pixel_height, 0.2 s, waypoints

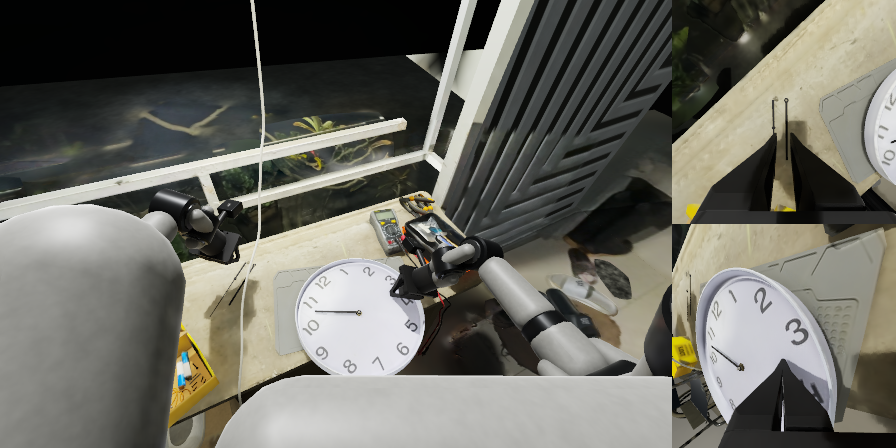R 157 653 393, -54 83 15, 84 52 19, 0. L -237 593 451, 18 93 30, 94 -8 -32, 16. Base. Camera 684, 2 72 69, 100 -2 0

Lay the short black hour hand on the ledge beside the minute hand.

R395293029500501498500 L203262170512508500501 B500500500
